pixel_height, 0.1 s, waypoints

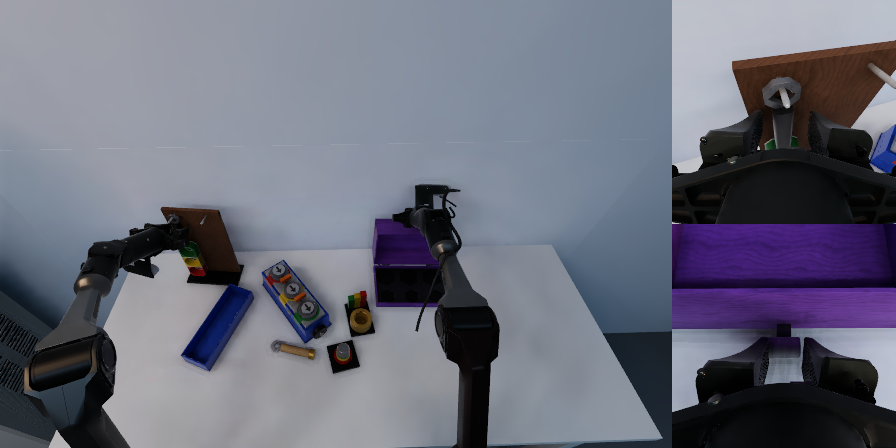R 228 735 691, 0 70 72, -100 -1 1, 26. L -424 686 592, 24 51 82, 96 0 -28, 45. Camera 916, 0 74 67, 100 0 0

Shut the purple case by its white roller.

R414217181499499499494 L172234240501500500501
